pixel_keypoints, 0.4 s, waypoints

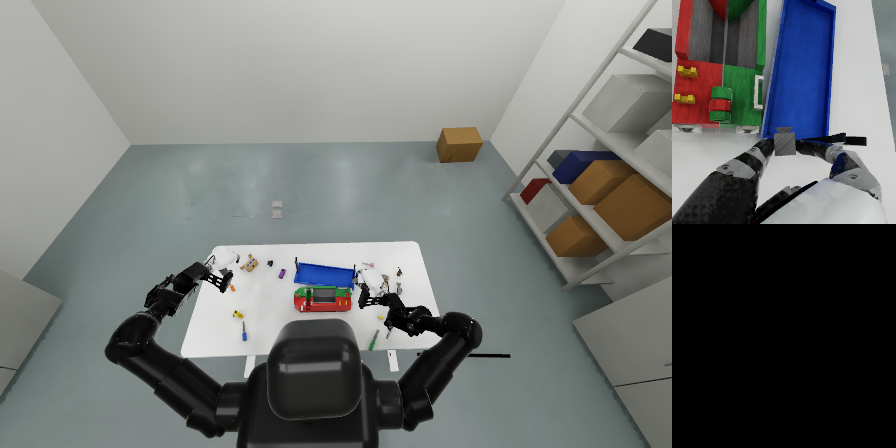R 87 249 1115, -60 25 76, 0 -95 32, 15, tips -1 129 191, -1 166 211, -15 121 160, -37 126 155, -59 132 151. L -431 181 1072, 6 48 88, 43 -80 41, 33, tips 5 102 200, 7 170 213, 18 115 159, 40 119 155, 62 123 151. Camera 1141, 2 -63 -77

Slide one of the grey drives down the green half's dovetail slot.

R540584509521592510521585506t500500500 L382546509400551511391572506t500501500i500500500
